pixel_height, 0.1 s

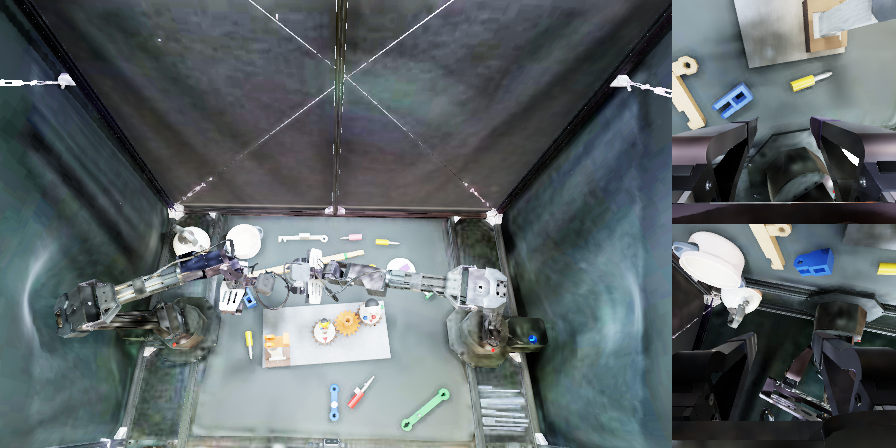R -117 1064 352, -81 57 14, -3 21 -98, 45. L -256 1091 284, 4 97 -24, -7 -23 -97, 46. Camera 1256, 2 90 45, 100 -2 0

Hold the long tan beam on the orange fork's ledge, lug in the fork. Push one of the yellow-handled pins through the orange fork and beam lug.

R298263151495496475501 L240305136485537491494
